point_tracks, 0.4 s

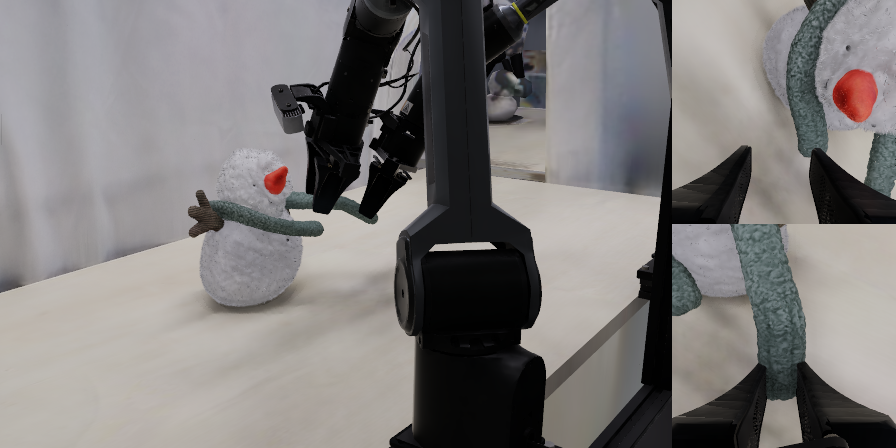R 48 -26 1111, -47 86 20, 16 -14 98, 19. L -21 -38 982, -29 86 42, -20 -48 85, 40. Camera 370, 0 -97 -26
0: (411.4, 131.0, 1.087)
1: (367.9, 207.2, 1.092)
2: (371.1, 204.1, 1.130)
10: (347.0, 104.6, 0.932)
11: (314.8, 182.9, 1.008)
12: (323.3, 204.3, 0.957)

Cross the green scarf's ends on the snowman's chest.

0: (411.3, 130.8, 1.087)
1: (368.6, 206.3, 1.101)
2: (370.3, 204.7, 1.121)
10: (337.5, 95.5, 0.871)
11: (308.3, 173.9, 0.957)
12: (304.1, 197.9, 0.905)
